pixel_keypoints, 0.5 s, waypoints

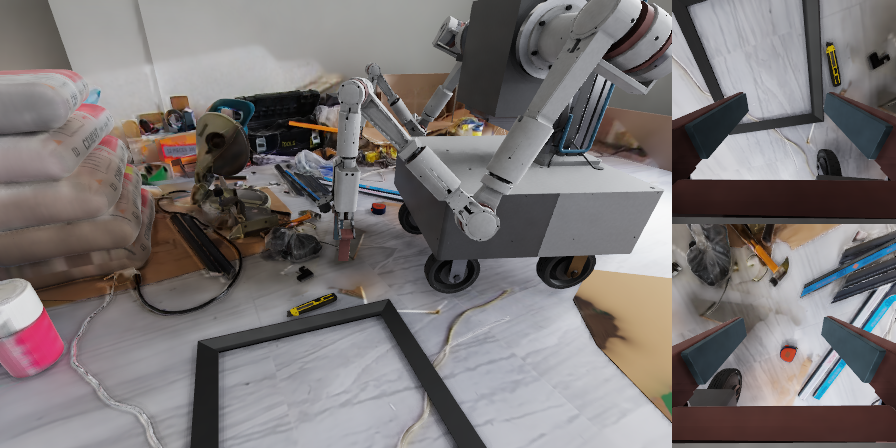R 66 -326 1425, -26 85 45, -8 -49 87, 78. L 9 55 719, -5 89 46, -12 -46 88, 78. Camera 733, 0 -87 -49

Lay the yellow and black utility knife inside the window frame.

L482508704472555670482585694
